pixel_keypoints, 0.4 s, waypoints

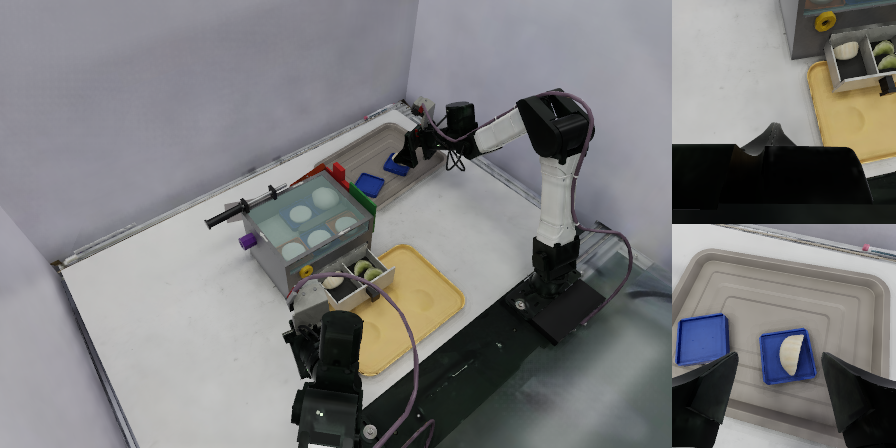R 198 -211 1268, -77 -13 63, 57 -60 56, 88. L -55 208 794, -37 -27 89, 90 -33 28, 0. Camera 903, 0 -65 -76

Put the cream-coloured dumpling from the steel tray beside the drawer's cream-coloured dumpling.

R604387504557398502576367503 L494731500475669500464676500
